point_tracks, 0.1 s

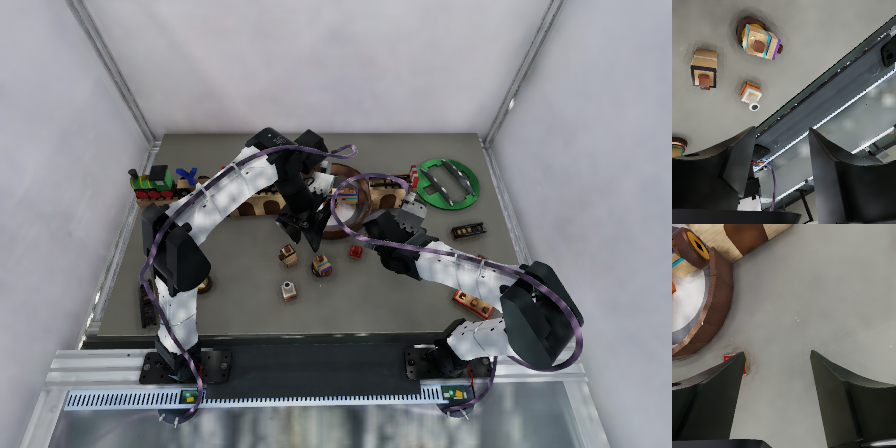R 142 47 942, 18 -28 94, 92 40 -6, 68. L -65 36 819, 31 63 72, 77 28 -57, 52. Camera 902, 2 -54 -84
0: (388.2, 259.1, 0.828)
1: (374.7, 235.2, 0.944)
2: (405.9, 248.7, 0.939)
10: (286.2, 204.8, 0.733)
11: (319.4, 244.9, 0.798)
12: (296.2, 235.2, 0.840)

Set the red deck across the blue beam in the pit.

0: (410.5, 247.1, 0.831)
1: (408.5, 230.6, 0.953)
2: (434.8, 257.7, 0.925)
10: (296.3, 207.2, 0.766)
11: (327.4, 241.5, 0.841)
12: (298.8, 242.7, 0.862)
